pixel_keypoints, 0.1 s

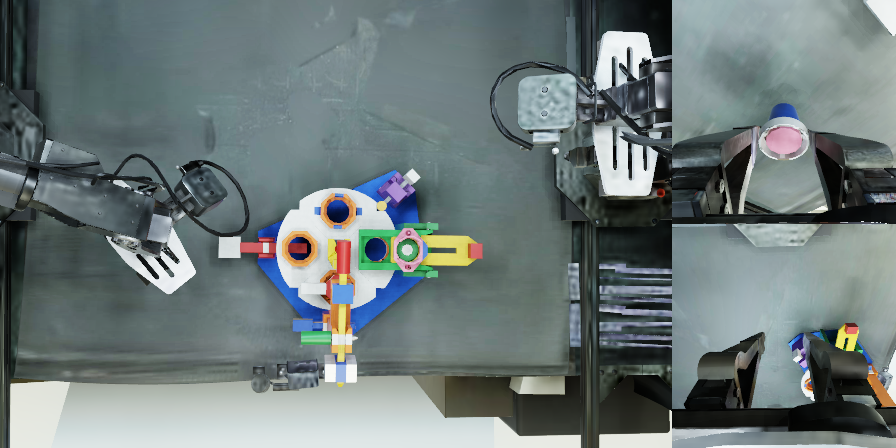R 259 -98 630, -15 3 99, -1 100 -3, 37. L -260 35 767, -27 18 95, 64 77 3, 37. Camera 852, 6 -3 -100

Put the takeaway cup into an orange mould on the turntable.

R808331500734332500734403500 L315516427327552438316535440
